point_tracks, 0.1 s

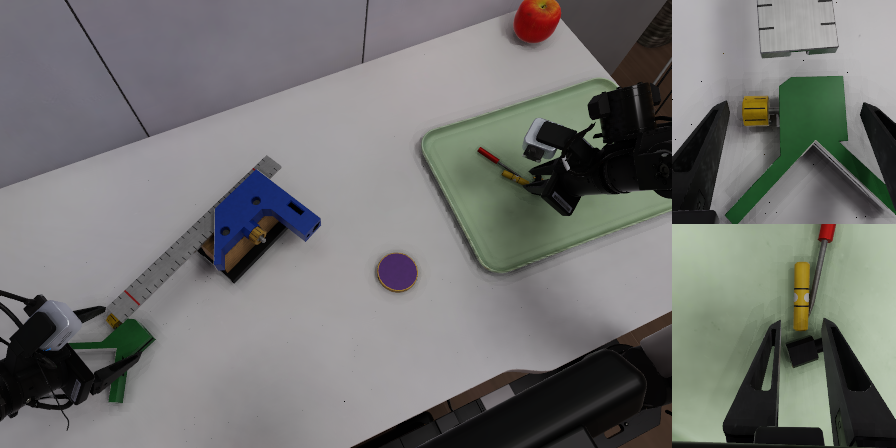R 306 -69 749, -34 0 94, 52 -83 19, 24. L -297 149 650, 52 -23 82, 73 63 -28, 82. Camera 687, 0 -41 -91
0: (599.3, 172.0, 0.636)
1: (526.8, 191.1, 0.745)
2: (539.3, 168.0, 0.753)
10: (21.3, 379.0, 0.552)
11: (138.4, 361.2, 0.636)
12: (93.2, 309.1, 0.665)

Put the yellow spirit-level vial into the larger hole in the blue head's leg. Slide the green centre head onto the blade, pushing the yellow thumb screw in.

0: (595.7, 174.1, 0.644)
1: (524.5, 192.9, 0.753)
2: (536.9, 170.2, 0.761)
10: (27.5, 378.9, 0.560)
11: (142.8, 361.7, 0.644)
12: (97.6, 310.2, 0.674)
